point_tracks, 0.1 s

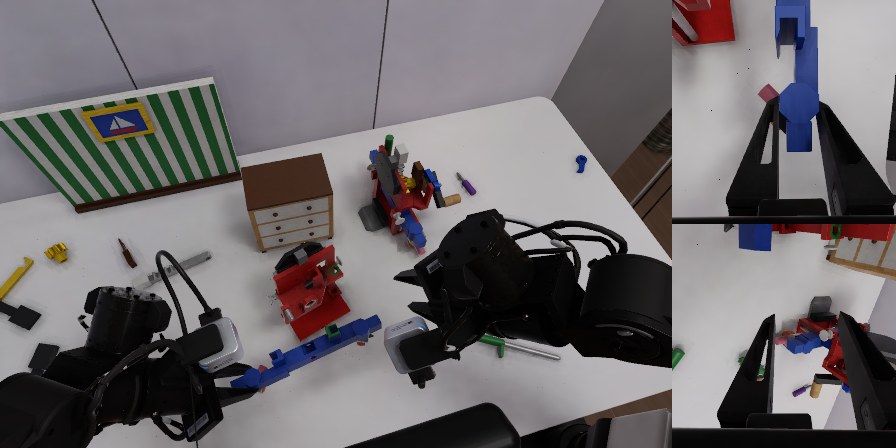R 90 83 536, -47 5 88, -42 -89 -18, 38. L -111 197 544, 64 22 74, 41 72 -57, 22. Camera 663, 0 -52 -85
0: (484.2, 302.0, 0.430)
1: (417.9, 311.3, 0.541)
2: (399.5, 270.8, 0.531)
10: (156.7, 387.1, 0.456)
11: (252.3, 397.2, 0.533)
12: (242.7, 366.4, 0.556)

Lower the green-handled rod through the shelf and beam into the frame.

0: (480.9, 302.5, 0.437)
1: (421.5, 314.4, 0.549)
2: (404.1, 272.8, 0.543)
10: (186.4, 380.4, 0.477)
11: (268.1, 381.0, 0.565)
12: (262.8, 367.1, 0.575)
